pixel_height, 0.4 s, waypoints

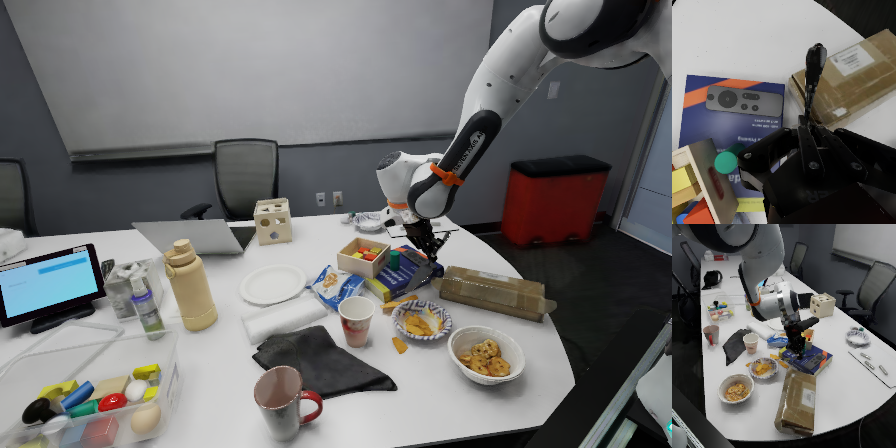R 249 516 836, 40 91 14, 53 -10 -84, 7. Camera 630, -3 42 91, 100 7 0

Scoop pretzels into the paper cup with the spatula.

R431265090495499503494
